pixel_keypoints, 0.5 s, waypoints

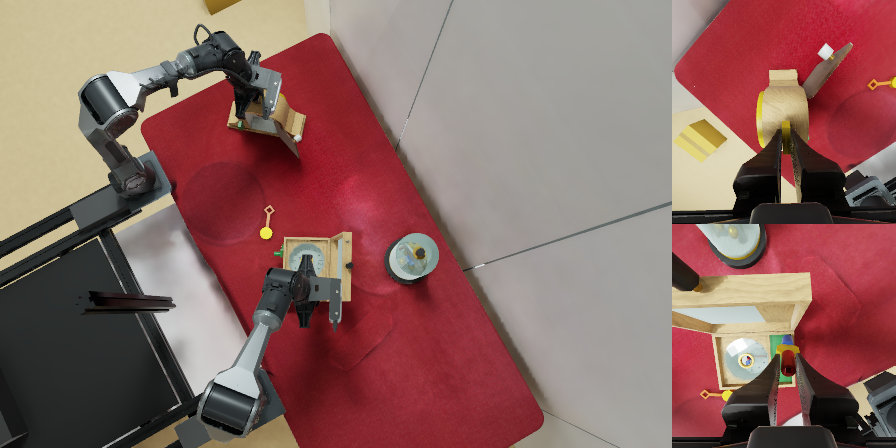R -49 165 1249, 24 20 95, -3 98 -19, 17. L -194 -311 1293, 17 18 97, -20 97 -15, 9. Camera 1397, 0 -16 -99

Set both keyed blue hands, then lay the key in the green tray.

R463593500479590499478605502 L406280500421319500423308499
